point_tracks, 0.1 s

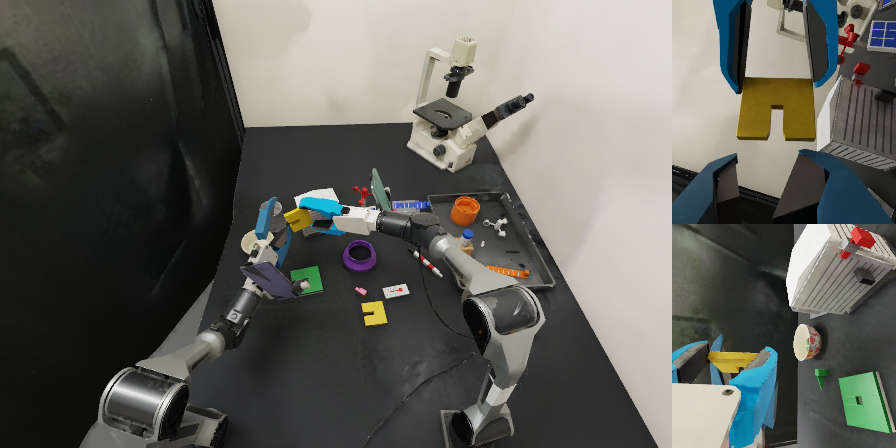R -75 -26 853, -85 -16 49, 29 65 71, 68. L -131 17 846, 39 -76 52, 30 64 71, 91. Camera 858, -1 -66 -75
0: (347.1, 221.1, 0.794)
1: (302.6, 203.1, 0.822)
2: (314.0, 224.8, 0.884)
10: (264.7, 267.4, 0.784)
11: (295.5, 242.6, 0.885)
12: (278.4, 216.7, 0.806)

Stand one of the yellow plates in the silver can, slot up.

0: (347.1, 221.1, 0.794)
1: (303.3, 204.5, 0.826)
2: (313.3, 223.6, 0.880)
10: (266.4, 264.1, 0.787)
11: (296.8, 239.6, 0.889)
12: (279.6, 213.5, 0.809)
